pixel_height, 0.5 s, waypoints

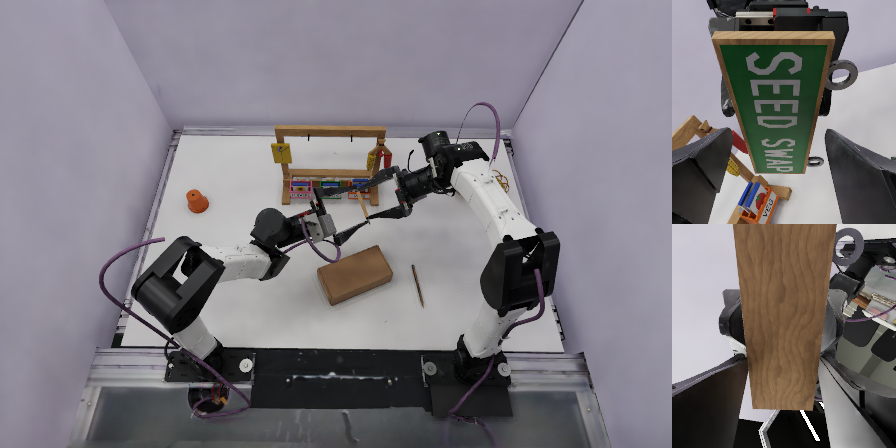R 76 697 453, -85 51 -7, 35 48 -80, 55. L 53 715 456, 93 -25 26, 36 49 -80, 79. Camera 974, 1 87 50, 100 -1 0

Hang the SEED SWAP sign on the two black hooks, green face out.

R368202277500500500487 L357205259500499500463
